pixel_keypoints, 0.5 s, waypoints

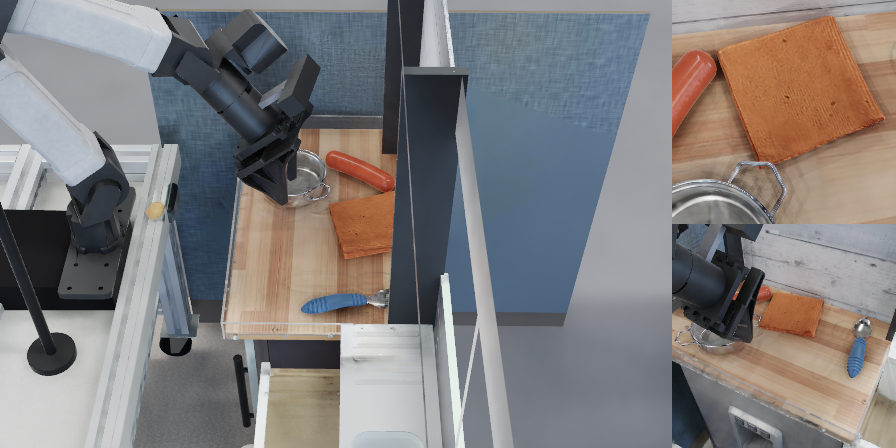R -71 -52 1224, 64 64 43, -19 67 -72, 49. Camera 881, 0 -70 -72

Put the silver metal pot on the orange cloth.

R390381512457443508449481519
